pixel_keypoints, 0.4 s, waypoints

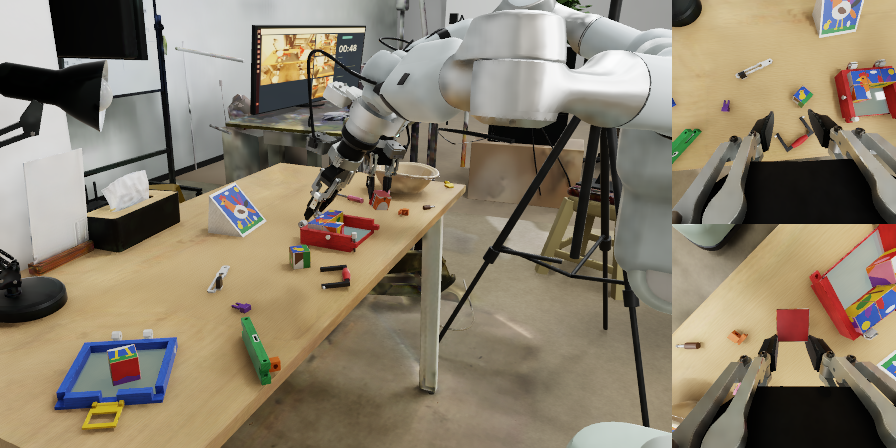R 105 -72 1442, -10 97 20, -90 0 -44, 38. L -39 -23 1088, -44 71 54, 46 -34 82, 46. Camera 484, 0 -94 -33

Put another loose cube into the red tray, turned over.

R555389458540455473526452468 L508410500489473502470491498
